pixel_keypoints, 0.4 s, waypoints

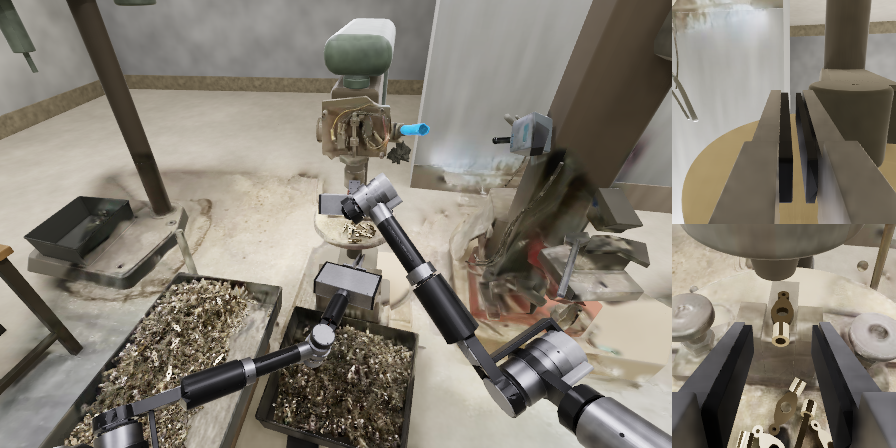R 49 -60 855, 7 -12 99, 100 4 -6, 23. L 71 95 897, 34 -47 82, -94 -21 27, 3. Base. Camera 1038, 0 -80 -60

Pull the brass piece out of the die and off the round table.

R517470509512465508525466508 L512590500522550499528551501 B500500500
